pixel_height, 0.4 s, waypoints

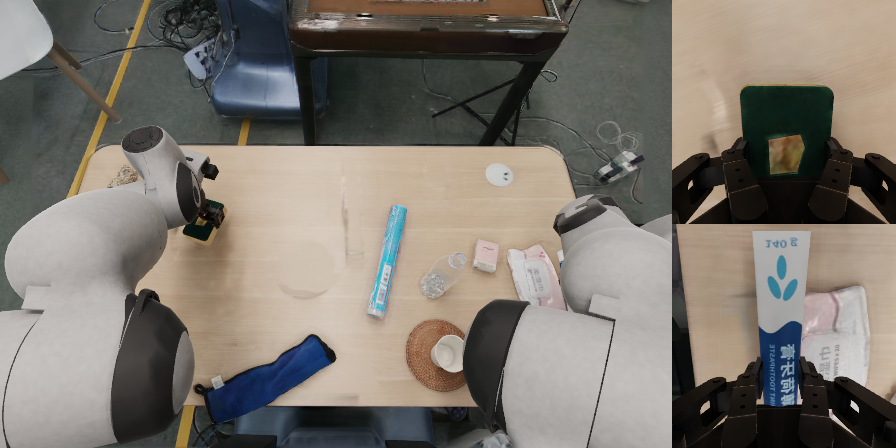R 554 823 216, 1 100 2, -100 1 -3, 29. L -331 829 376, -1 100 -1, 96 0 -29, 56. Camera 891, 0 91 40, 100 0 0

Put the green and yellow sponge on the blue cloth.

R555271074498498502482 L216239074501517499490
